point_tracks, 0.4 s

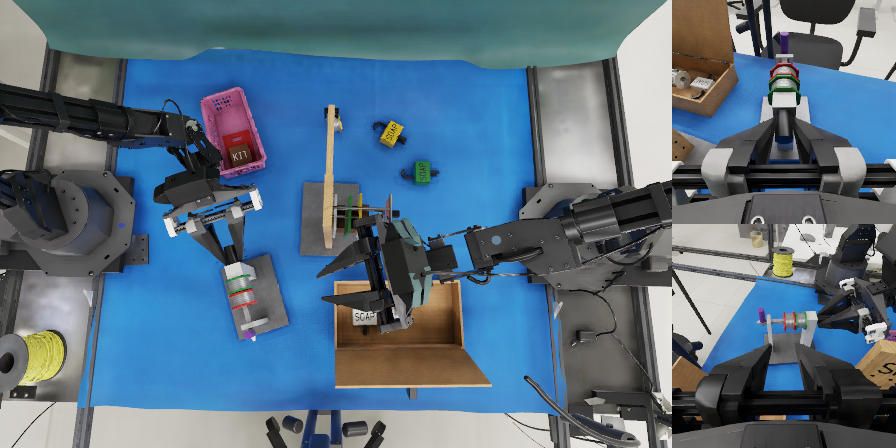R -10 85 550, -92 26 30, -22 -96 15, 25. L -174 51 658, 29 94 19, -95 30 -6, 18. Camera 771, 1 -19 -98
0: (413.4, 265.9, 0.515)
1: (332.5, 301.8, 0.547)
2: (325.3, 269.6, 0.553)
10: (206.0, 185.8, 0.636)
11: (220.3, 258.4, 0.657)
12: (242.2, 251.5, 0.659)

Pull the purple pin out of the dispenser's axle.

0: (382.3, 285.9, 0.538)
1: (307.0, 324.6, 0.563)
2: (298.5, 294.6, 0.569)
10: (206.2, 185.8, 0.636)
11: (221.4, 258.1, 0.658)
12: (241.3, 251.8, 0.660)
